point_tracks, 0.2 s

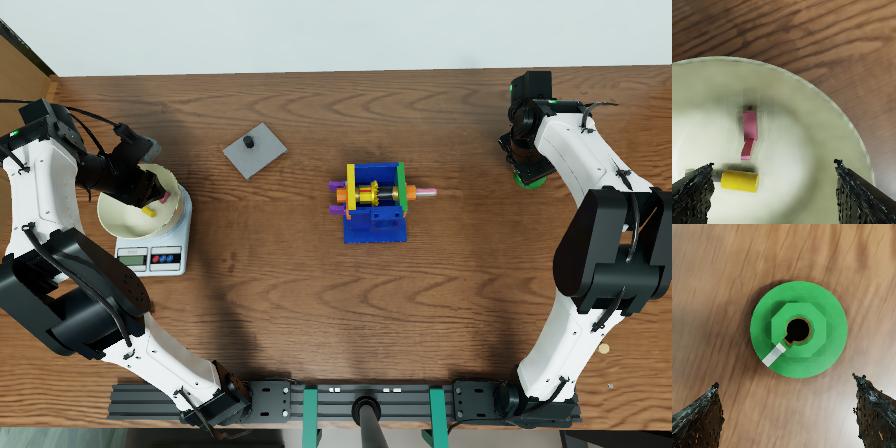R 399 -127 800, 43 12 89, 36 88 -30, 60. L -366 -73 750, 20 8 98, 89 40 -22, 49. Camera 799, -4 -34 -94
0: (528.6, 145.6, 0.693)
1: (518.1, 147.2, 0.812)
2: (537.7, 179.4, 0.788)
10: (98.8, 173.5, 0.633)
11: (162.3, 193.2, 0.742)
12: (134.6, 179.8, 0.758)

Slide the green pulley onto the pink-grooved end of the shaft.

0: (529.6, 147.0, 0.701)
1: (524.1, 150.0, 0.817)
2: (544.0, 181.4, 0.789)
10: (93.3, 174.7, 0.641)
11: (155.1, 195.7, 0.752)
12: (126.4, 183.2, 0.765)
